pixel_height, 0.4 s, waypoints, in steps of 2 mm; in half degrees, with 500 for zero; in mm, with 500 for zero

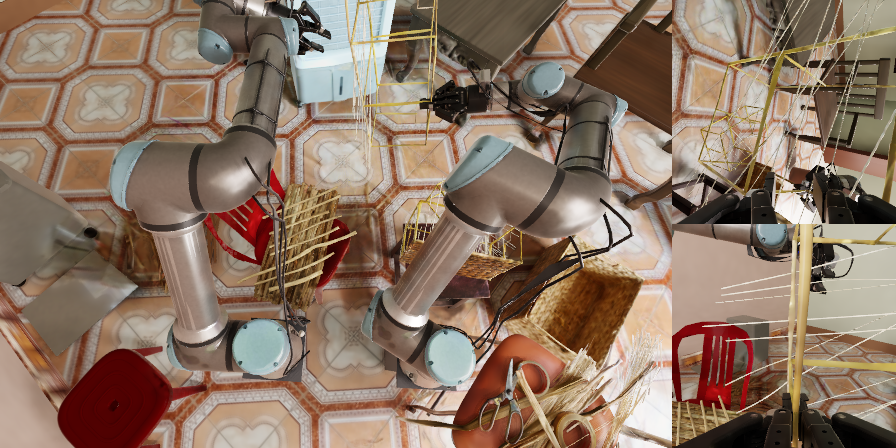R 267 759 682, -95 29 12, 10 -5 99, 7. L -22 652 793, 87 49 7, 48 -87 15, 37. Camera 1471, 2 93 38, 100 -2 0

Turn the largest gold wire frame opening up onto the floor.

R419134285509474469493 L323042409500500500499
